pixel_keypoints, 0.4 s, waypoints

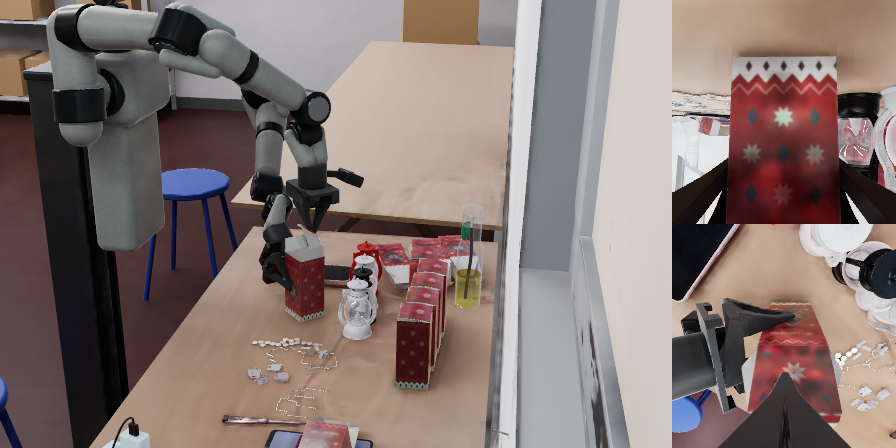R -46 8 1795, -1 93 37, 54 32 -78, 0. L -68 117 1826, 44 76 -48, 85 -17 50, 58. Camera 850, 0 -93 -37

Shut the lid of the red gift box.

R466436494464520494469525494 L442517499482581498452592500
